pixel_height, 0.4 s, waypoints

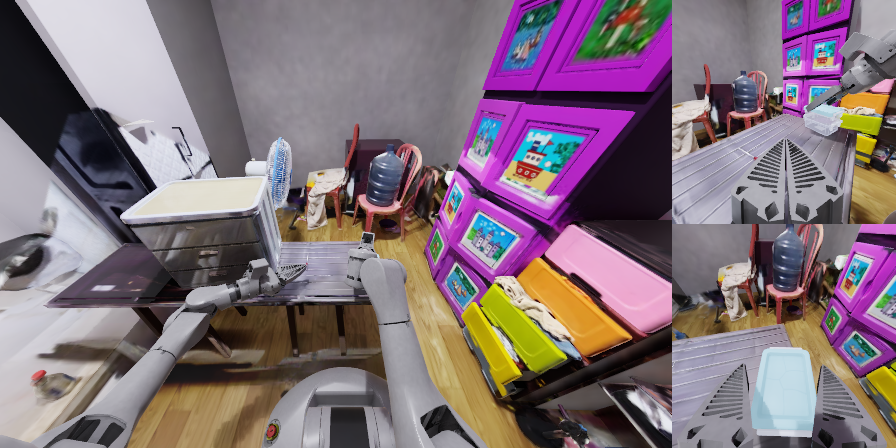R 121 566 537, 19 68 71, 97 0 -26, 119. L -134 581 507, 77 22 60, 61 0 -79, 0. Base. Camera 657, 0 59 81, 100 1 0

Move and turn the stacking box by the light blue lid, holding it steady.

R367259091501501500479 L303268076500500500500
